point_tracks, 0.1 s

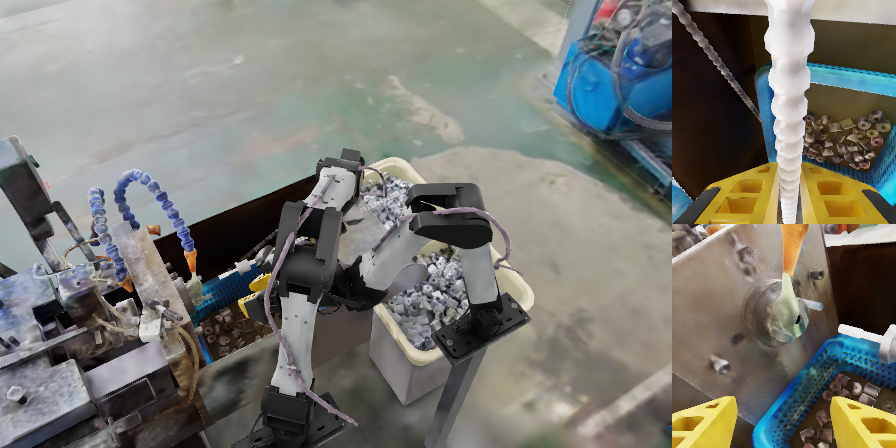R -174 143 1153, -94 7 33, 26 -48 84, 52. L -51 20 1281, -37 44 82, 47 85 -24, 10. Camera 1105, 1 -64 -77
0: (304.5, 293.2, 1.113)
1: (242.5, 305.6, 1.123)
2: (256.4, 284.7, 1.183)
10: (332.7, 208.5, 1.183)
11: (316.2, 238.9, 1.278)
12: (310.1, 227.4, 1.285)

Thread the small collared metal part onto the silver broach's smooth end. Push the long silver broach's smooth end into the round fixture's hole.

0: (301.8, 294.2, 1.113)
1: (239.9, 305.7, 1.125)
2: (254.3, 285.3, 1.184)
10: (331.0, 213.9, 1.190)
11: (311.4, 243.7, 1.281)
12: (307.3, 236.1, 1.287)
